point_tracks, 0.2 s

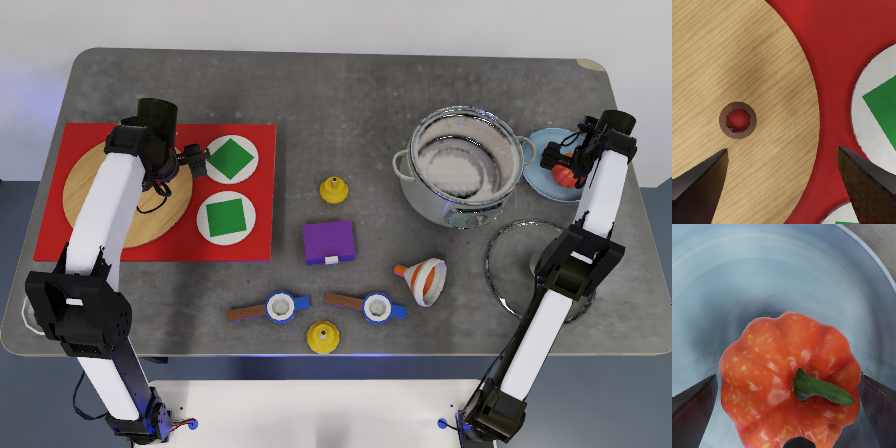R 535 -118 1109, 13 7 99, 91 40 -14, 87. L -318 -96 942, -14 6 99, 95 -29 15, 67. Camera 993, 3 -38 -92
0: (589.7, 162.2, 0.990)
1: (546.6, 163.8, 1.116)
2: (591.9, 181.7, 1.101)
10: (159.1, 163.2, 0.823)
11: (194.7, 168.9, 0.949)
12: (150.2, 180.9, 0.935)

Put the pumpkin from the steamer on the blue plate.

0: (591.2, 159.7, 0.984)
1: (547.8, 160.1, 1.111)
2: (594.0, 178.3, 1.095)
10: (158.9, 163.2, 0.823)
11: (194.4, 168.9, 0.948)
12: (150.2, 180.9, 0.935)
